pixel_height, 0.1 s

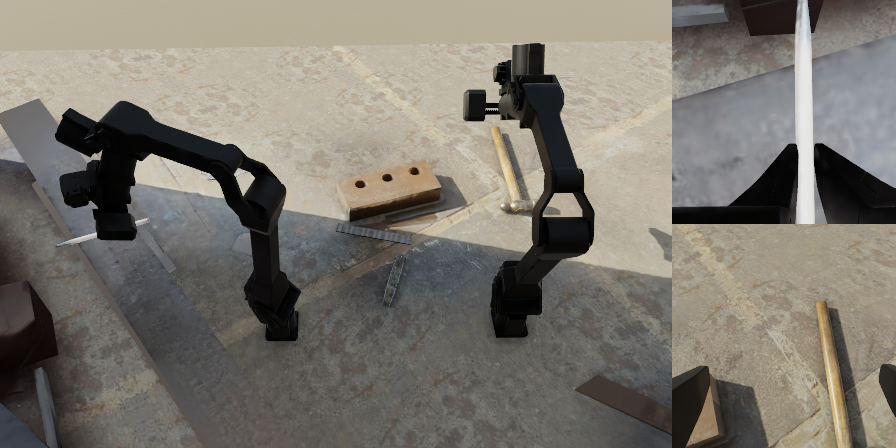R 337 821 1044, 0 66 76, 100 1 -1, 86. L -432 856 749, -38 91 -16, -36 2 93, 7. Camera 1097, -1 75 66, 100 1 0

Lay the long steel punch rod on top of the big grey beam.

R502108277 L106230237500500500493
